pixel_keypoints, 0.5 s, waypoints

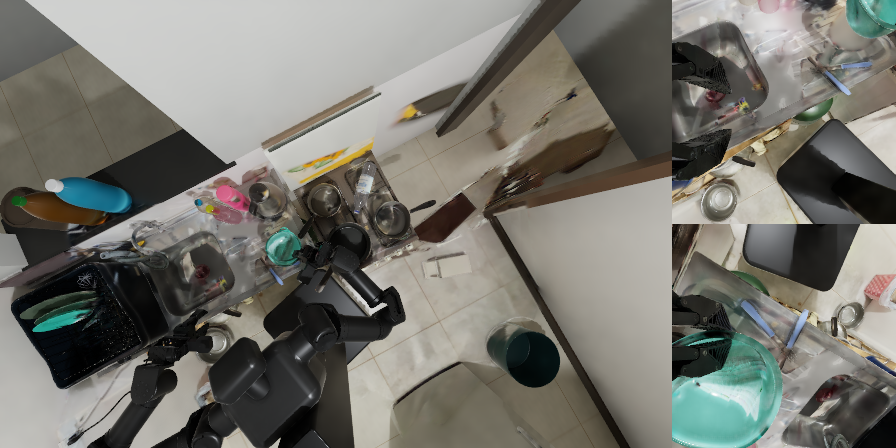R -179 151 1342, -52 15 84, -75 -55 -37, 7. L -531 386 1205, 11 -14 98, 2 99 14, 46. Camera 1480, 0 -9 -100

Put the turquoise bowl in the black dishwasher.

R446570502437576498435574502 L380609517392610513399593519
